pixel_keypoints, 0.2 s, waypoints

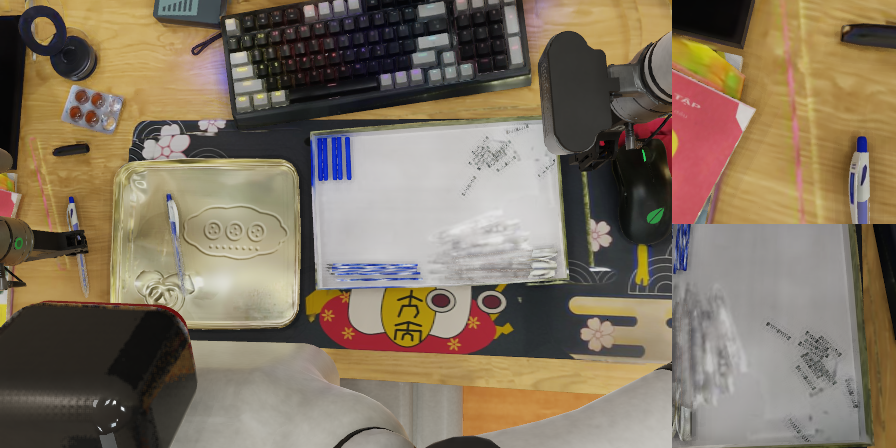R 271 -106 743, -2 9 100, -5 -99 9, 60. L -355 33 909, 15 8 98, 97 -21 -13, 8. Camera 854, -16 -8 -98

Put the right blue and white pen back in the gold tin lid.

R790315500744414500738304500 L183529484245534487232538486
